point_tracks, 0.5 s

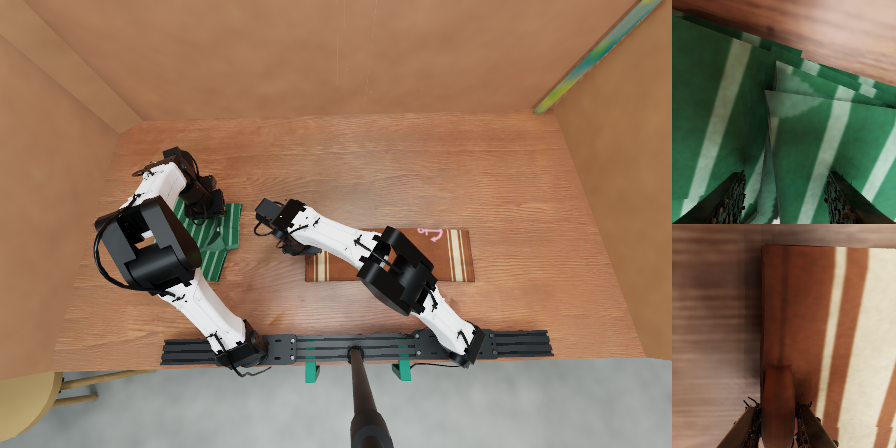R -83 73 785, 3 33 94, 100 -2 -2, 12. L -363 -26 813, 2 36 93, 97 -22 7, 39. Camera 782, -2 -34 -94
0: (301.6, 237.5, 0.672)
1: (302.3, 249.0, 0.786)
2: (313.1, 248.8, 0.785)
10: (197.2, 197.4, 0.701)
11: (226.6, 213.2, 0.815)
12: (207.1, 217.4, 0.811)

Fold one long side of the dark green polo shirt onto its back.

0: (303.0, 239.0, 0.677)
1: (305.6, 251.1, 0.790)
2: (312.3, 251.0, 0.789)
10: (196.9, 197.3, 0.699)
11: (219.9, 214.4, 0.812)
12: (213.3, 215.8, 0.810)
